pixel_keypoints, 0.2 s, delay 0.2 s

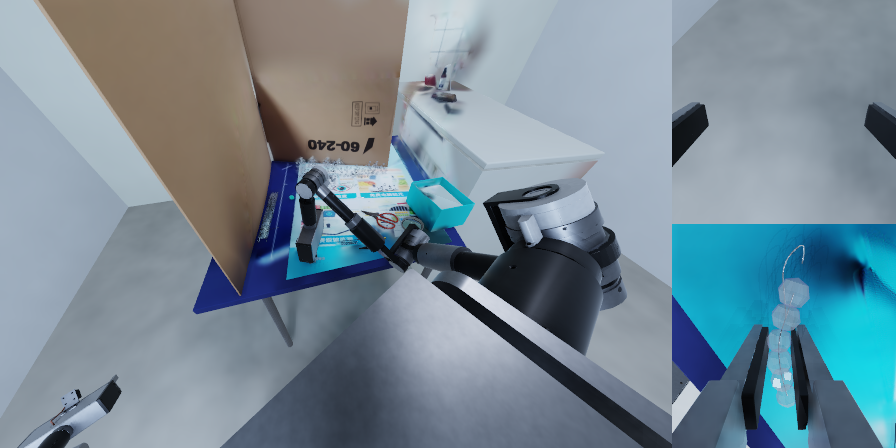R -75 117 758, 1 70 71, 17 -70 69, 10. L -696 484 626, -50 7 87, 76 -45 47, 82. Base. Head -40 45. Camera 657, 0 -70 -72

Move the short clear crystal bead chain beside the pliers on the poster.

R475508476477546484478540475 B500500500 E501500
